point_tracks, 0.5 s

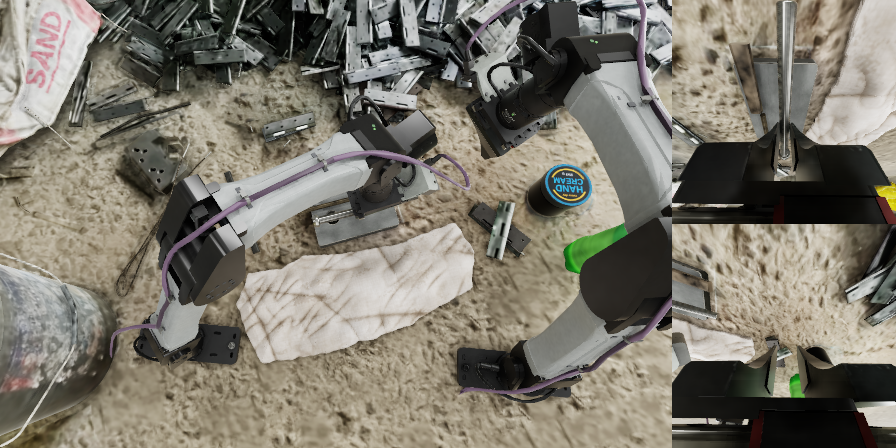R 290 -143 640, -12 5 99, 82 -56 13, 31. L 48 -30 688, 14 26 96, 26 92 -29, 16. Camera 716, -4 -28 -96
0: (537.8, 124.7, 0.521)
1: (481.8, 154.0, 0.637)
2: (502.8, 139.4, 0.644)
10: (354.5, 187.7, 0.574)
11: (362.7, 217.3, 0.683)
12: (357.6, 201.0, 0.694)

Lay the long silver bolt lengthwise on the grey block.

0: (537.7, 124.8, 0.521)
1: (481.8, 154.2, 0.637)
2: (502.7, 139.7, 0.644)
10: (353.5, 184.6, 0.567)
11: (361.9, 211.1, 0.679)
12: (359.1, 201.9, 0.684)
